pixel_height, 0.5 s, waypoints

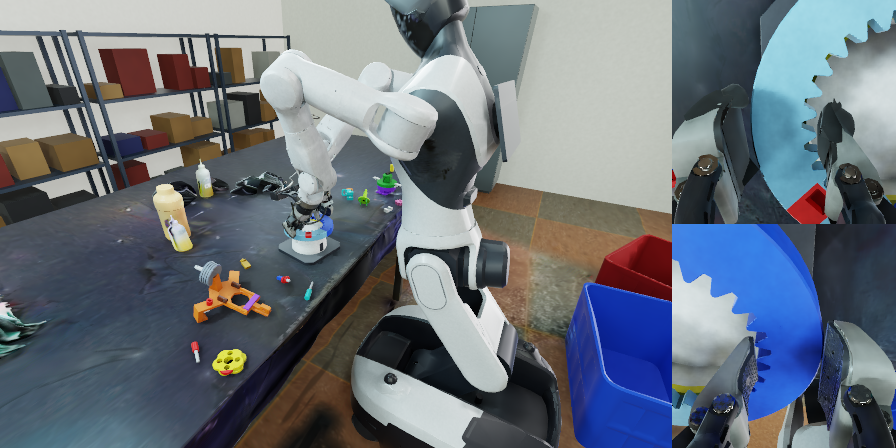R -56 581 1147, 1 100 1, 66 -1 75, 36. L -148 581 1039, -38 87 31, 66 2 75, 38. Camera 684, 0 47 88, 100 0 0

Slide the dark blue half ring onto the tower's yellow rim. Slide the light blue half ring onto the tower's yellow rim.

R321216104499500501513 L295229104501501499513
